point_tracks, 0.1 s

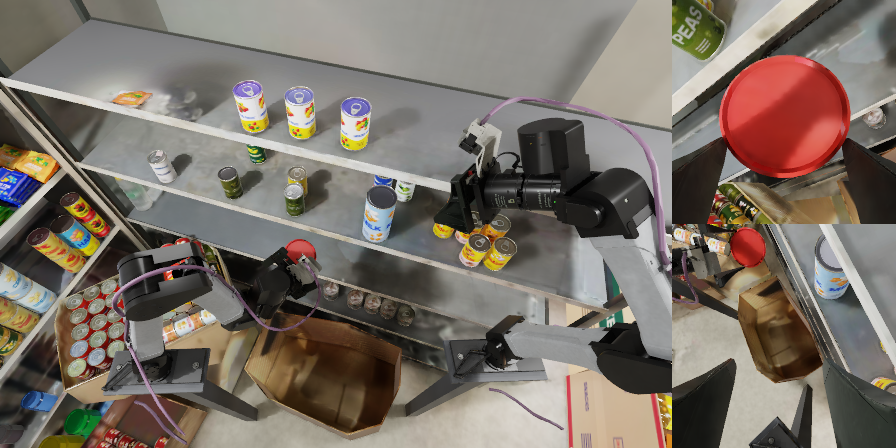R 207 -31 645, -65 -8 75, 67 -54 52, 65. L -116 108 966, 39 -55 74, 67 72 18, 86. Camera 1199, 0 -55 -83
0: (516.1, 210.9, 0.554)
1: (436.5, 219.4, 0.623)
2: (459.6, 195.9, 0.667)
10: (270.7, 293.2, 0.877)
11: (307.0, 276.4, 0.975)
12: (280.4, 249.5, 0.956)

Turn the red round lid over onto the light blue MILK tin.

0: (495.9, 214.5, 0.572)
1: (420.5, 227.9, 0.633)
2: (438.4, 203.7, 0.679)
10: (258.8, 281.4, 0.829)
11: (303.8, 271.2, 0.912)
12: (284.9, 238.2, 0.894)
